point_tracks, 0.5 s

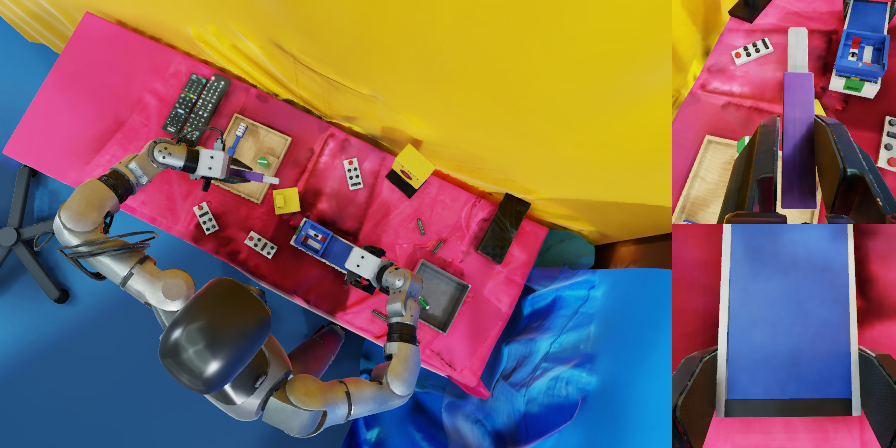R 48 90 1109, -54 -18 82, 48 -87 12, 66. L -183 -100 986, 81 18 55, -21 98 -1, 18. Camera 1131, 0 -14 -99
0: (389.9, 277.6, 1.010)
1: (348.0, 280.0, 1.104)
2: (365.8, 247.0, 1.114)
10: (188.1, 160.0, 0.919)
11: (244.2, 183.9, 0.985)
12: (248.0, 165.8, 0.986)

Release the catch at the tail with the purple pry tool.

0: (389.8, 277.6, 1.010)
1: (352.1, 272.2, 1.106)
2: (361.5, 254.6, 1.112)
10: (176.3, 154.4, 0.932)
11: (235.1, 165.6, 0.999)
12: (235.2, 156.0, 1.000)
